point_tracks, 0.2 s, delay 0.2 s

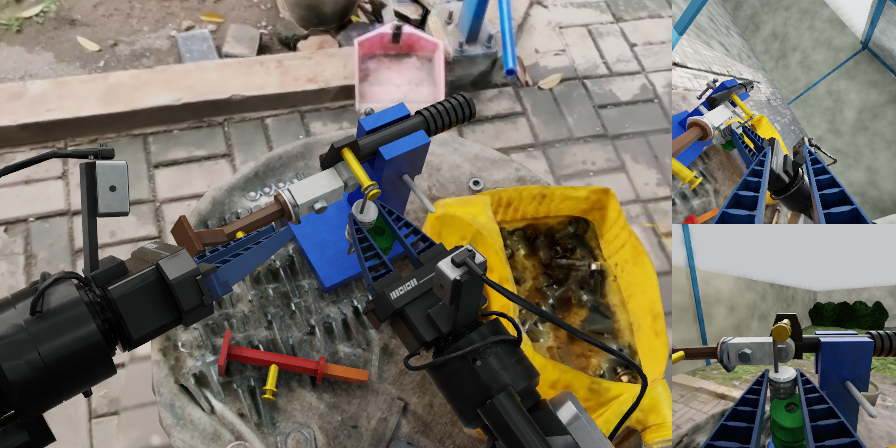R 33 -6 790, -56 -78 28, 82 -46 35, 27. L -54 12 637, 81 -44 39, 44 3 -90, 31. Camera 849, 7 -50 -87
0: (438.0, 313.0, 0.757)
1: (350.1, 228.5, 0.782)
2: (386.6, 207.7, 0.798)
10: (138.5, 307.8, 0.591)
11: (282.3, 240.0, 0.614)
12: (259.4, 237.2, 0.660)

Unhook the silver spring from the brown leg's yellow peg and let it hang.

0: (437.9, 312.9, 0.757)
1: (354.3, 226.0, 0.784)
2: (382.4, 209.9, 0.796)
10: (219.7, 367.4, 0.664)
11: (289.7, 244.1, 0.680)
12: (288.0, 261.1, 0.729)
